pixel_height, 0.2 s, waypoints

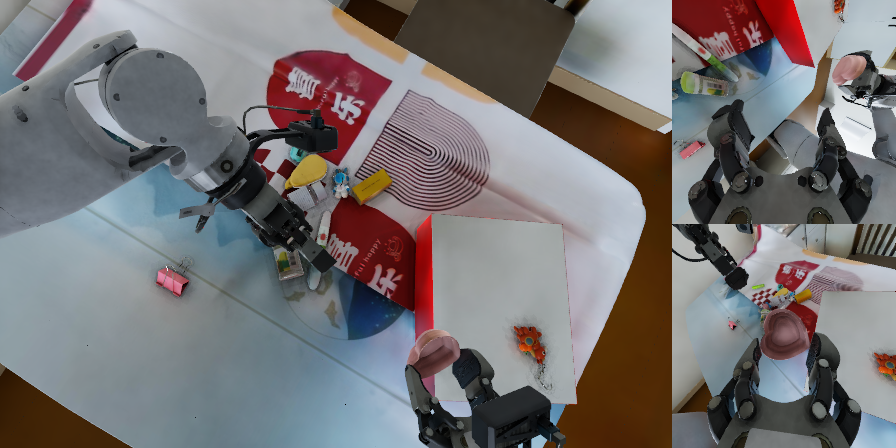R 121 531 -47, -34 38 86, 93 29 24, 66. L -35 526 89, 53 73 -44, 54 -69 -48, 89. Camera 754, 0 97 22, 100 0 0

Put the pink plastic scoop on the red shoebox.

R446354222491499493493 L309235211508503504501
